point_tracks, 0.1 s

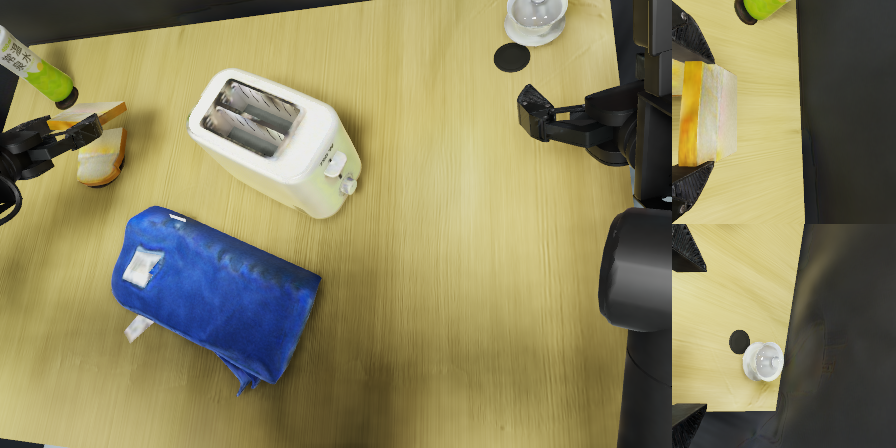R 269 -165 522, 0 -56 83, 96 -24 -16, 108. L -421 -167 772, 20 -54 82, 97 2 -22, 86. Camera 712, -25 -30 -92
0: (638.7, 113.4, 0.422)
1: (521.5, 90.5, 0.532)
2: (643.1, 56.3, 0.511)
10: (21.6, 151.9, 0.674)
11: (104.3, 119.8, 0.760)
12: (48.6, 121.9, 0.784)

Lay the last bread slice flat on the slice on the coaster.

10: (25.0, 168.2, 0.709)
11: (99.9, 131.2, 0.792)
12: (48.8, 135.1, 0.815)
